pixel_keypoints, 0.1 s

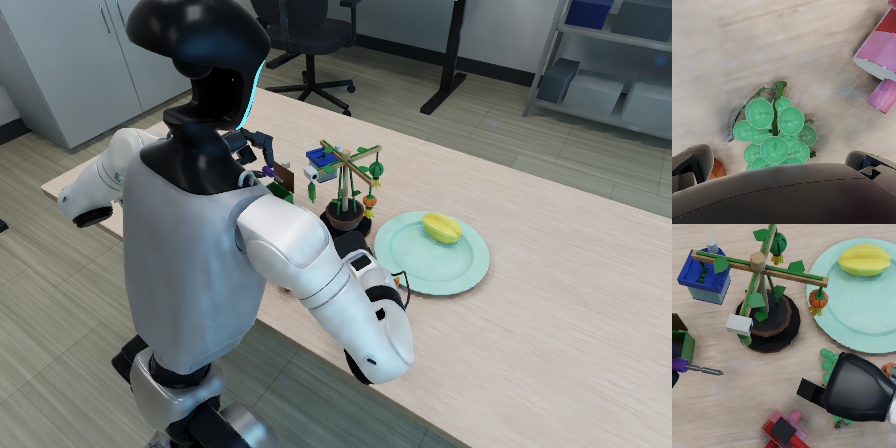R 19 115 856, 0 73 68, -66 -51 55, 95, tips -40 25 131, -44 135 125, -59 42 53. L -140 -109 865, 79 60 12, 60 -80 5, 13, tips 23 74 116, 24 95 119, 54 44 49. Camera 694, 0 -73 -68

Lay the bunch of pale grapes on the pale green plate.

R509525504528614503490564503 L383365500434414500428425501t500499500i500500500
